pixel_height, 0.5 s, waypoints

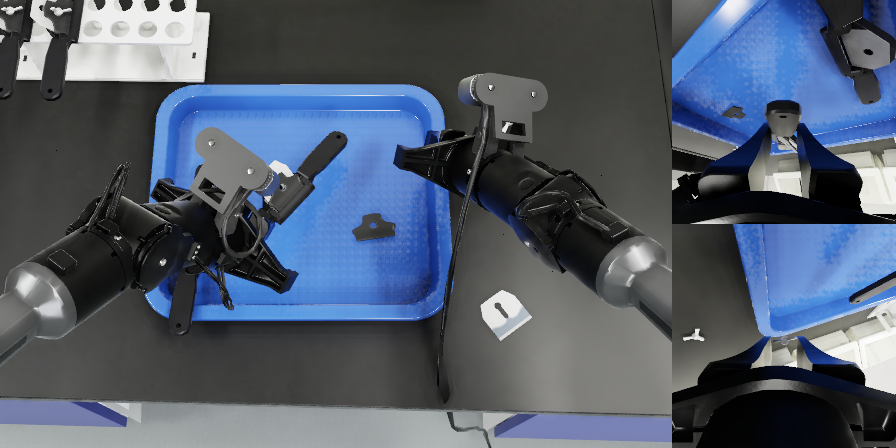R 118 760 377, -29 70 65, -94 -35 -4, 23. L -84 764 290, 39 81 43, -79 6 61, 23. Camera 846, 0 94 35, 100 0 0

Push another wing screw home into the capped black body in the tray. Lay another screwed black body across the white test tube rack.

R408117146479521535493 L290149125512538486477
